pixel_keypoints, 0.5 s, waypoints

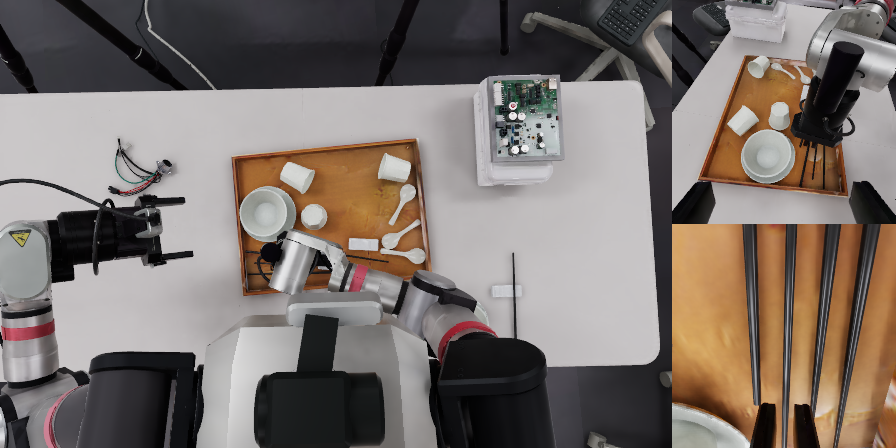R -122 79 1071, -17 3 98, -10 99 -5, 9. L -287 7 808, 81 -9 58, 19 98 -12, 88. Camera 1106, 0 -5 -100

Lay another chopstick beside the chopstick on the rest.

R455551503452541502451554503
